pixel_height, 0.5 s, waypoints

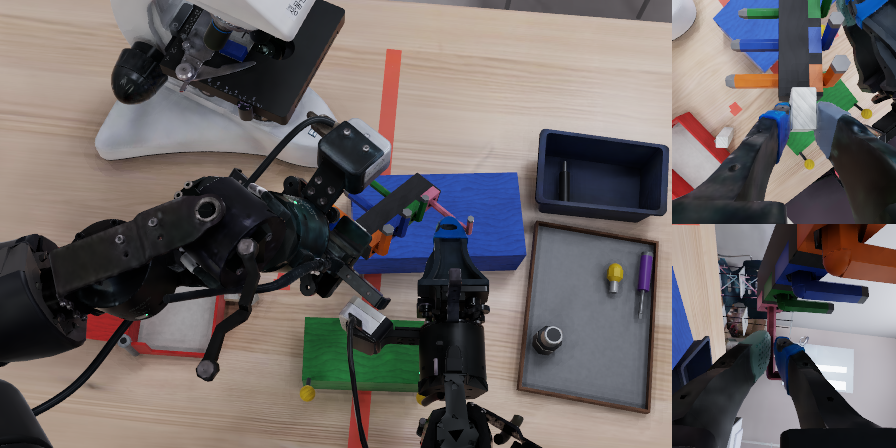R 105 711 264, 3 7 100, -8 -99 7, 5. L 9 664 234, 41 87 27, 72 -12 -69, 14. Camera 890, 0 94 35, 100 0 0

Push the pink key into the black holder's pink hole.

R445224180500499500495 L350244226499502499486
